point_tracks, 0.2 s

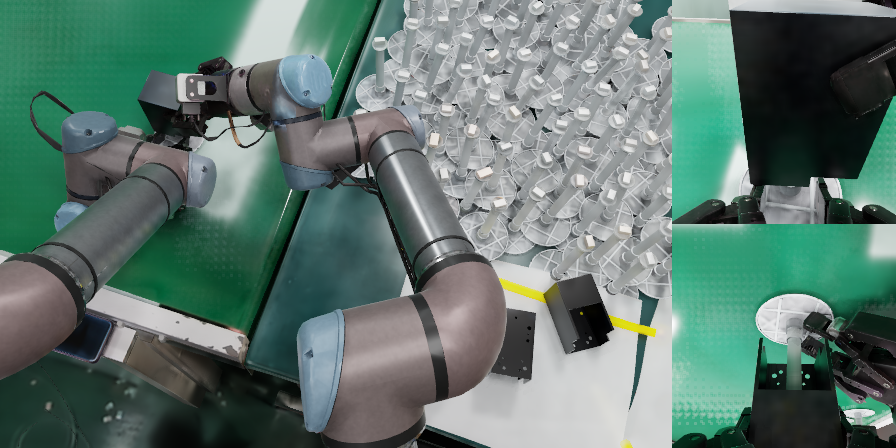R -274 -211 1123, -78 -3 63, -30 90 -33, 63. L -303 -157 1213, 24 -52 82, 96 27 -11, 44. Camera 1099, 0 -38 -93
0: (223.7, 94.4, 1.047)
1: (186.0, 81.4, 1.137)
2: (167.8, 121.7, 1.109)
10: (142.1, 168.3, 1.115)
11: (189.5, 143.8, 1.210)
12: (157.6, 135.1, 1.217)

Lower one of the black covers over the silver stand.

0: (223.8, 94.1, 1.047)
1: (188.6, 77.3, 1.142)
2: (164.5, 128.2, 1.102)
10: (138.6, 172.1, 1.103)
11: (186.6, 148.2, 1.199)
12: (154.6, 139.3, 1.207)
